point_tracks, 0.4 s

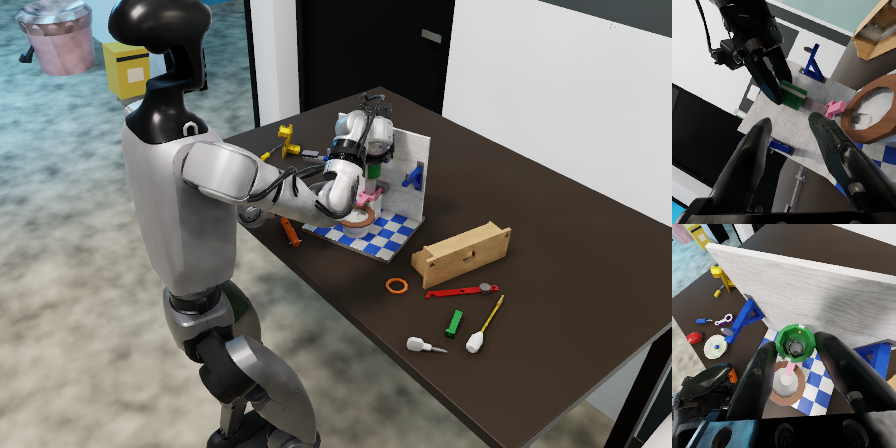R 72 -134 1212, 1 14 99, 100 2 -1, 40. L -12 -91 1217, 91 -41 9, 37 89 26, 40. Camera 783, 0 -80 -60
0: (374.8, 141.3, 1.093)
1: (356.8, 157.5, 1.212)
2: (386.3, 158.0, 1.212)
10: (276.2, 203.1, 1.207)
11: (335.7, 192.6, 1.225)
12: (324.7, 165.9, 1.210)

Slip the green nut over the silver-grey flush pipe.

0: (374.7, 147.4, 1.101)
1: (366.5, 163.5, 1.220)
2: (376.3, 163.7, 1.219)
10: (276.2, 203.1, 1.207)
11: (335.7, 192.8, 1.226)
12: (324.7, 165.9, 1.210)
